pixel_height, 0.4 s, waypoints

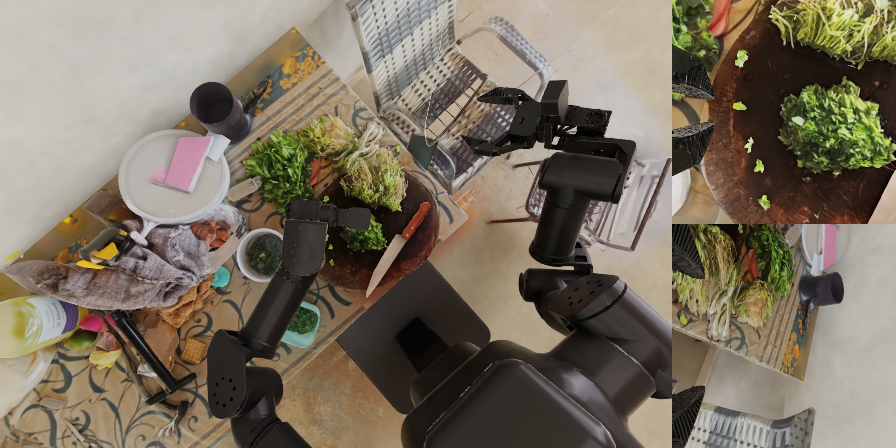R 295 751 297, -75 56 34, 43 2 90, 95. L -51 911 67, 1 100 1, -8 1 -100, 24. Camera 1027, 0 100 6, 100 0 0

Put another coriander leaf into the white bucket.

L323219083499504500501
